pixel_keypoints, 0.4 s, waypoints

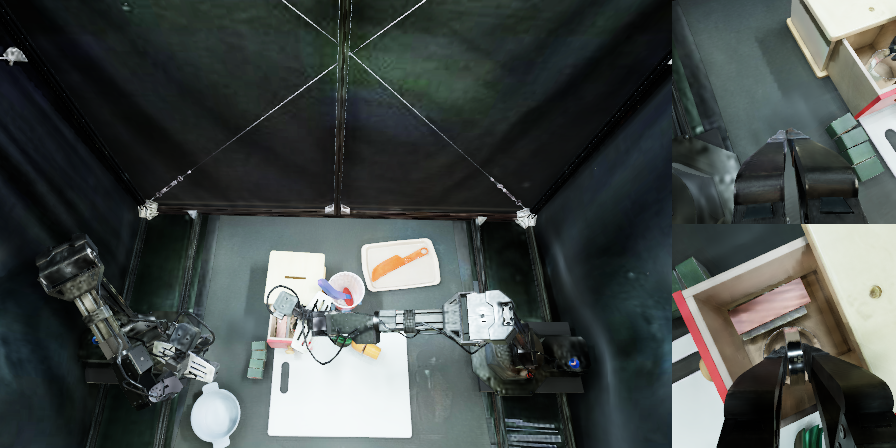R -99 259 1151, -45 18 88, 43 -81 39, 11. L -309 276 1053, 29 -33 90, 92 37 -16, 0. Camera 1232, 1 -44 -90

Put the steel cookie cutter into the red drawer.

R481647498459657496466635500 L342717500377673500369668500
